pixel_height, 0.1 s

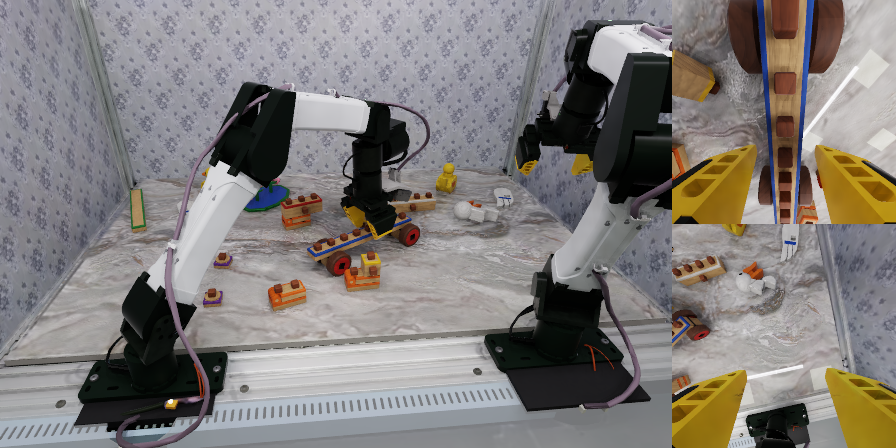R 400 293 716, 6 93 37, 99 0 -14, 79. L 69 446 757, 6 100 4, 57 0 -82, 58. Camera 510, 0 50 87, 100 0 0

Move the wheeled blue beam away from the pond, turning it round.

R533166212495510509501 L365216091501498499500
